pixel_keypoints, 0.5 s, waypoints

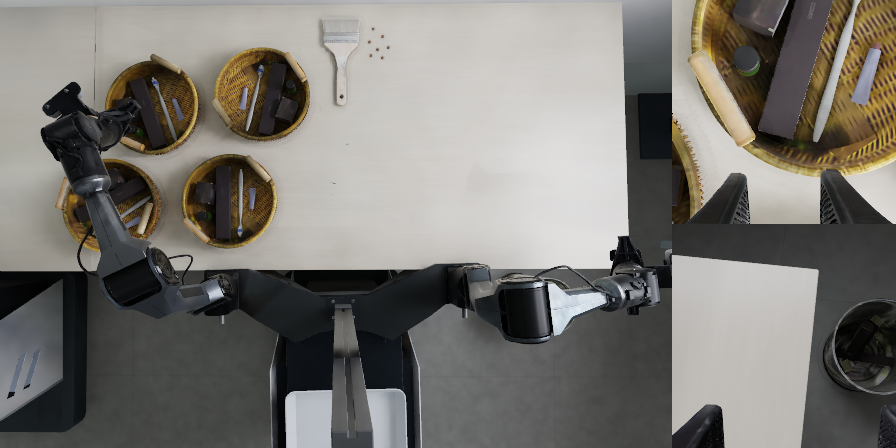R 644 104 974, 47 -4 88, 11 99 -2, 56. L -461 -201 920, -14 -26 96, 79 -62 -5, 26. Camera 1146, -1 -4 -100

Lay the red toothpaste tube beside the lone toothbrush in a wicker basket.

R794581500785542500789597500 L250424452276391452260421455
